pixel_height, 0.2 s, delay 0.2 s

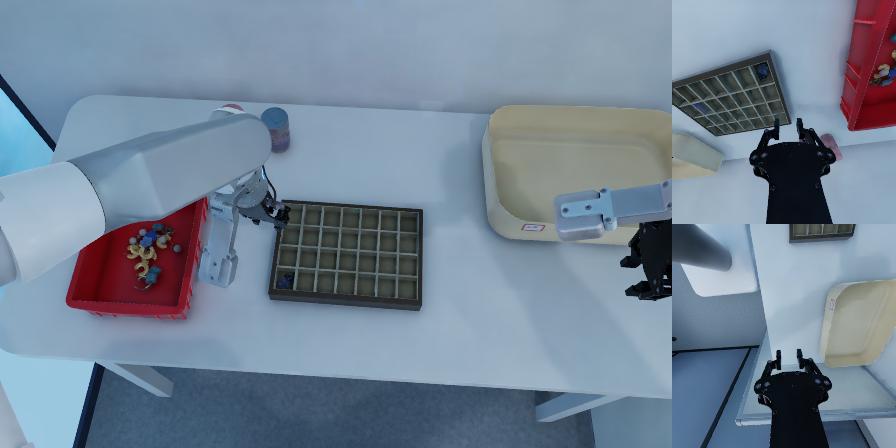R 353 593 231, 0 100 0, 7 0 100, 29. L -108 759 386, 7 99 15, -95 2 32, 30. Camera 862, 0 89 45, 100 0 0

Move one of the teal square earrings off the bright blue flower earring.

R637274268500500500501 L189182114506408493501
